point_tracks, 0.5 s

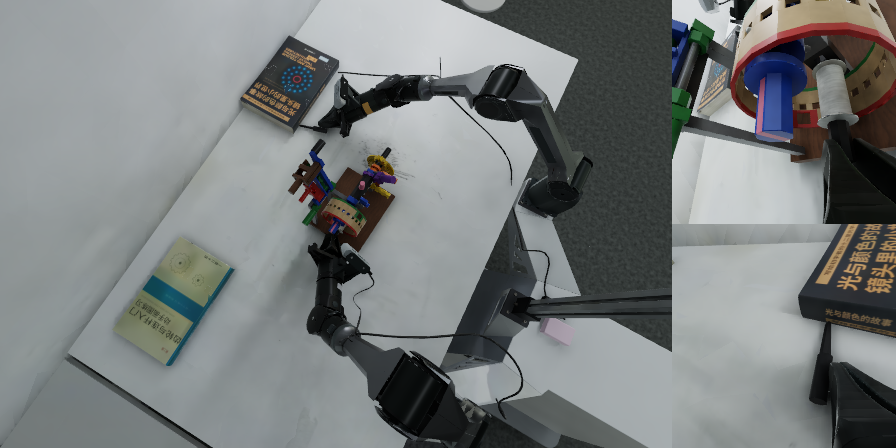R -38 -283 963, -85 23 47, 2 -88 48, 0. L -9 39 842, 4 -74 68, 59 56 58, 15. Camera 876, 0 -26 -97
0: (360.3, 106.8, 0.907)
1: (322.5, 126.2, 0.958)
2: (322.8, 120.9, 0.968)
10: (329.9, 281.3, 0.761)
11: (336.4, 243.7, 0.852)
12: (328.1, 236.1, 0.832)

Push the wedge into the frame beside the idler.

0: (360.9, 104.8, 0.888)
1: (322.2, 123.3, 0.942)
2: (322.6, 117.8, 0.951)
10: (330.0, 281.4, 0.761)
11: (334.8, 242.2, 0.848)
12: (330.0, 237.8, 0.836)
